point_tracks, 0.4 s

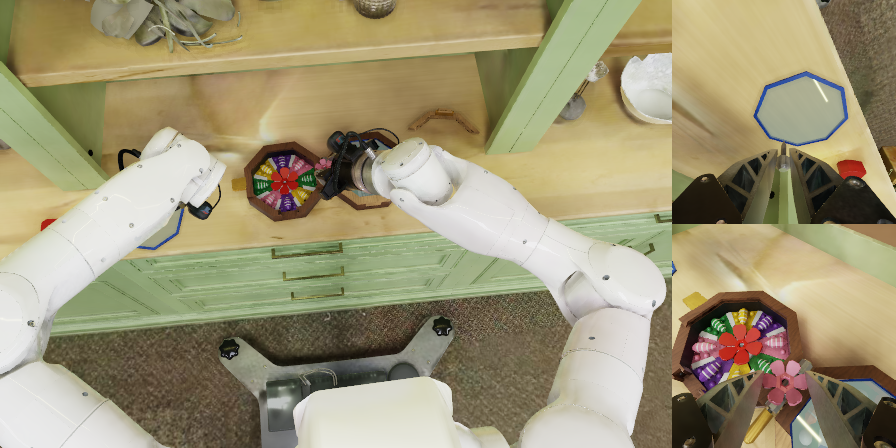R -16 -111 1063, -49 -15 86, 66 -71 25, 38. L -336 -51 1007, -41 10 91, -48 83 -30, 10. Camera 1233, 0 -34 -94
0: (359.7, 172.7, 0.960)
1: (318.2, 178.4, 1.056)
2: (337.6, 158.7, 1.071)
10: (165.9, 187.1, 0.898)
11: (153.9, 203.7, 1.003)
12: (163.1, 190.7, 1.012)

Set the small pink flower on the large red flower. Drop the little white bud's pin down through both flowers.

0: (323.4, 169.4, 0.976)
1: (284.7, 181.3, 1.067)
2: (296.8, 162.8, 1.082)
10: (166.5, 186.5, 0.899)
11: (154.5, 202.2, 1.003)
12: (162.3, 191.3, 1.011)
